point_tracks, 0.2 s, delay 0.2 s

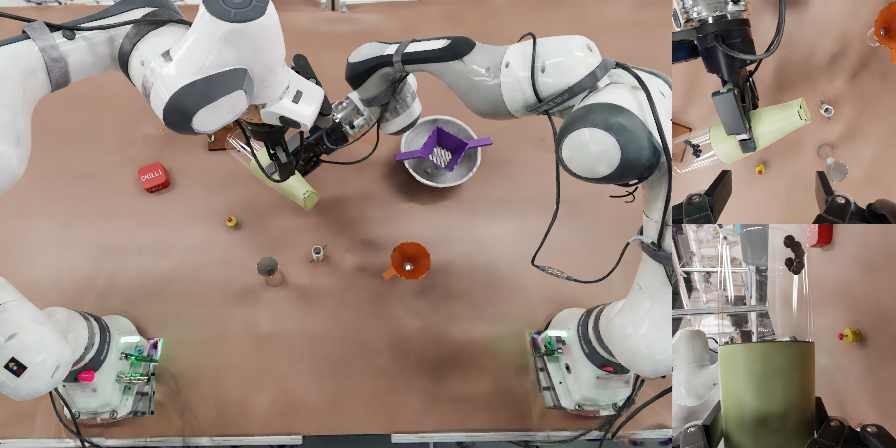R -129 -103 968, -79 61 4, 22 21 95, 68. L -108 -119 802, 1 33 94, 42 86 -30, 68. Camera 1055, -1 -33 -94
0: (320.0, 142.3, 0.962)
1: (269.3, 170.1, 0.926)
2: (283.3, 182.8, 1.010)
10: (266.0, 121.3, 0.689)
11: (285.6, 178.2, 0.788)
12: (267.1, 138.2, 0.815)

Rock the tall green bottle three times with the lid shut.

0: (320.7, 142.2, 0.961)
1: (273.9, 173.8, 0.941)
2: (279.7, 178.8, 0.988)
10: (266.2, 121.2, 0.689)
11: (285.8, 177.9, 0.789)
12: (267.4, 138.2, 0.815)
